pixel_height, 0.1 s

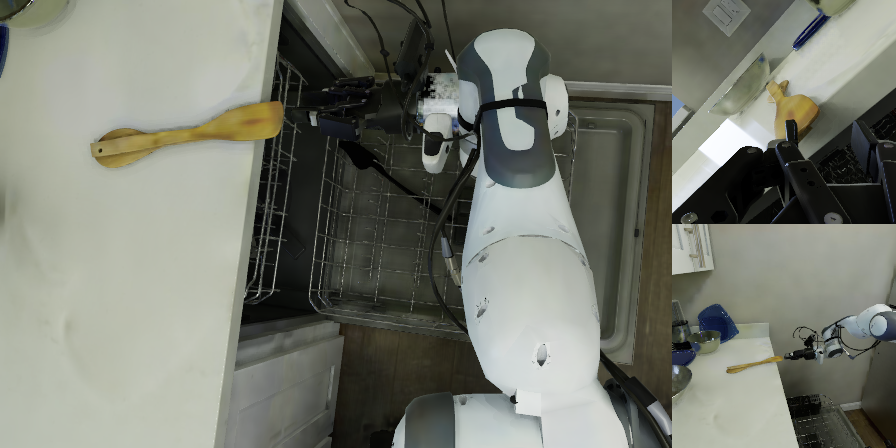R -269 854 248, -100 -1 6, 3 71 70, 44. Camera 856, -25 96 9, 97 25 0

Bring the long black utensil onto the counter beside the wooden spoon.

R304109005530503500501
